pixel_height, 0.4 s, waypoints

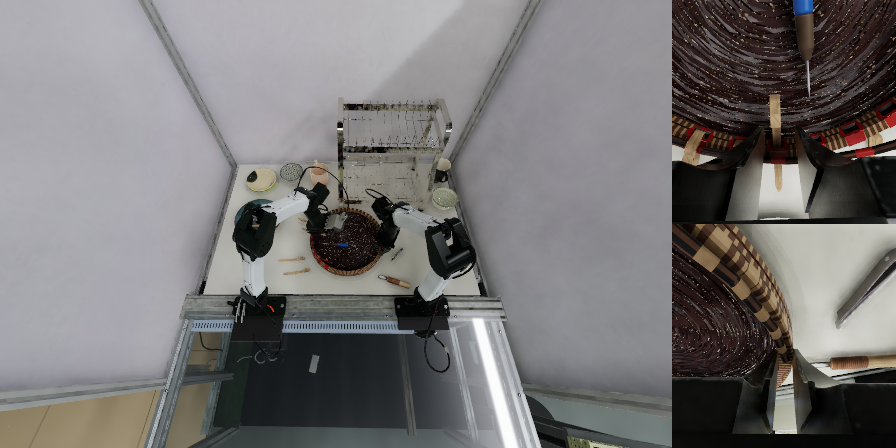R 171 933 407, 0 100 -1, 89 0 -45, 14. L -93 931 497, 31 94 -11, -22 -4 -97, 29. Camera 979, -2 87 50, 100 2 0

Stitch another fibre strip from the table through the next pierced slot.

R382252044498501496486 L310226088506500517505
